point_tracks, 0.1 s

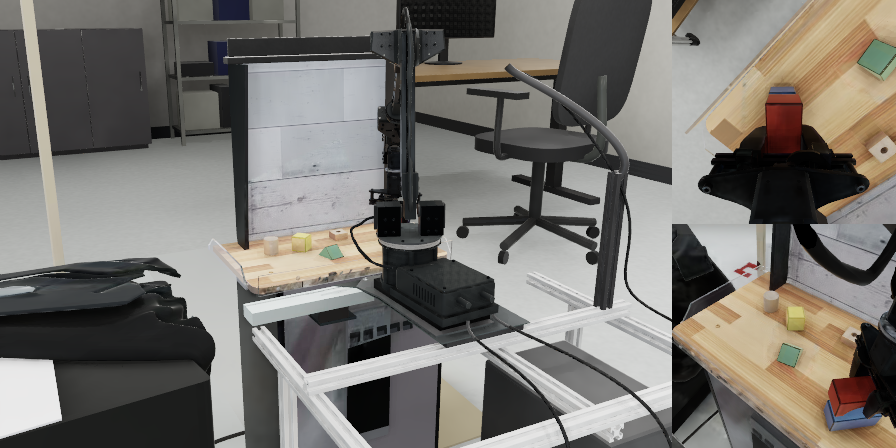R 112 -9 1314, 1 95 31, -95 -9 31, 30. Camera 436, -1 -96 -29
0: (395.7, 157.6, 1.276)
1: (407.3, 220.4, 1.306)
2: (381.9, 218.0, 1.321)

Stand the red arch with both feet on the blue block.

0: (396.5, 162.8, 1.278)
1: (404.6, 225.5, 1.308)
2: (385.1, 223.6, 1.320)
